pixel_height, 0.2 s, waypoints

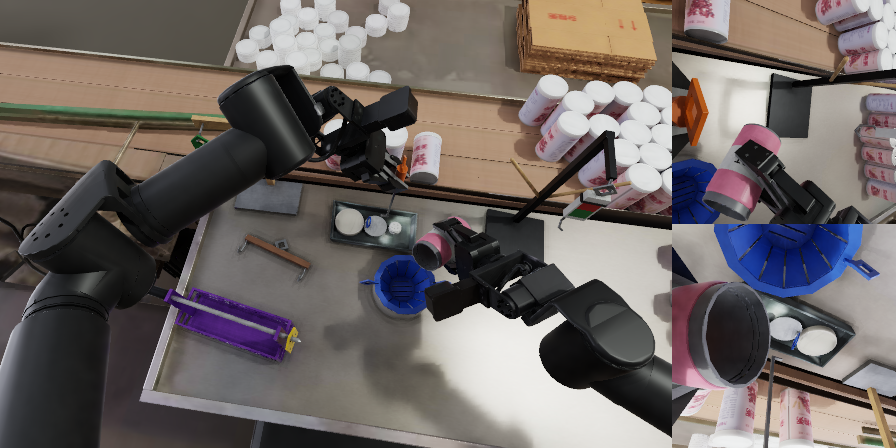R 204 649 273, -34 67 67, -24 -74 62, 63. L 112 567 356, 68 72 -10, -15 0 -99, 18. Camera 785, 0 90 43, 100 0 0

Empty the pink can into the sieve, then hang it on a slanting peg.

R441243115510496487459 L398180218500500500482
